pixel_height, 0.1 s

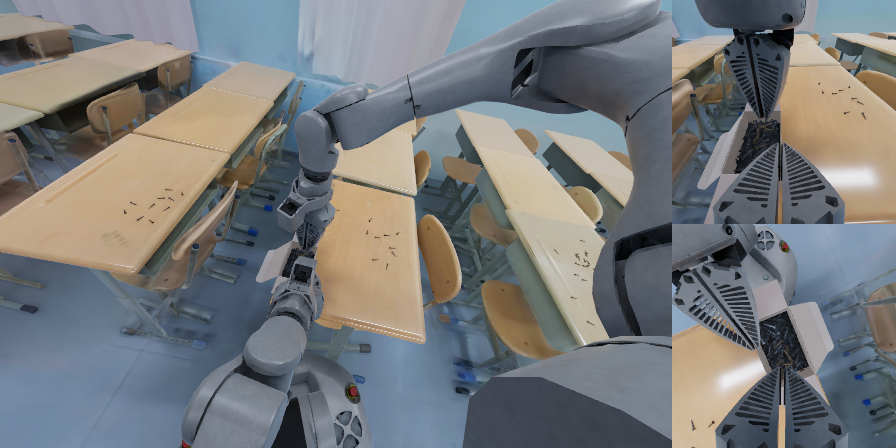R 8 533 412, 0 100 0, -84 0 55, 5. L 23 558 344, 14 60 79, 98 0 -18, 2. Base. Head -18 48. Camera 613, 12 72 69, 99 -17 0

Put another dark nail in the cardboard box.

R305252063500504500515 L309274055500500500498 B500500500 E500500
